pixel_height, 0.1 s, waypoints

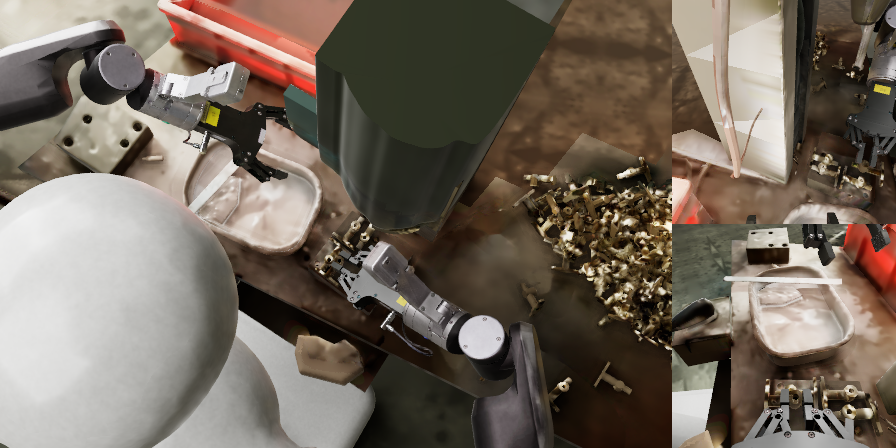R 13 1087 226, -70 47 53, 60 0 80, 13. L -75 1017 378, 80 57 -17, -21 1 -98, 68. Camera 1167, 0 97 25, 100 0 0

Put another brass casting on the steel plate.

R349267078500500500488 L282149150500500500501
